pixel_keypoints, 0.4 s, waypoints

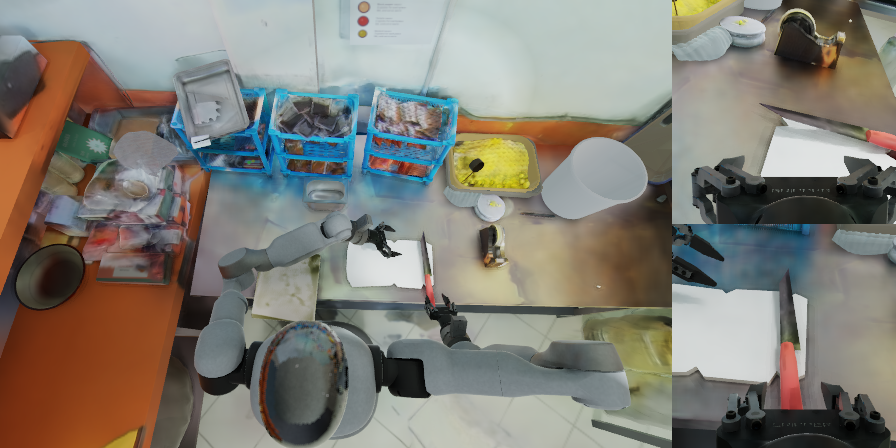R 360 261 1208, -2 -43 90, 100 -2 1, 56. L 242 72 1275, 82 20 54, 14 84 -52, 102. Camera 1289, 0 -35 -94

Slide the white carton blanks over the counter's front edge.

R607639510588606509606605509 L539520502566548502559507502
